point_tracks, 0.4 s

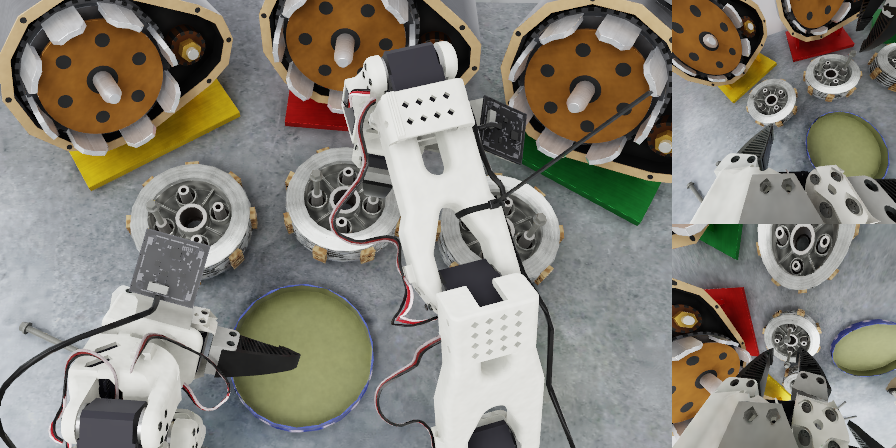R 35 -45 538, -5 26 96, -17 95 -26, 27. L -111 48 499, 5 -42 90, 96 28 8, 113. Camera 567, 1 -42 -91
0: (399.3, 106.8, 0.423)
1: (382.8, 143.3, 0.545)
2: (373.9, 196.4, 0.532)
10: (140.7, 387.7, 0.390)
11: (274.5, 308.9, 0.504)
12: (105.7, 262.5, 0.494)

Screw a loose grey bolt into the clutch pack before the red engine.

0: (390.2, 117.4, 0.444)
1: (378.3, 157.8, 0.566)
2: (369.9, 208.5, 0.551)
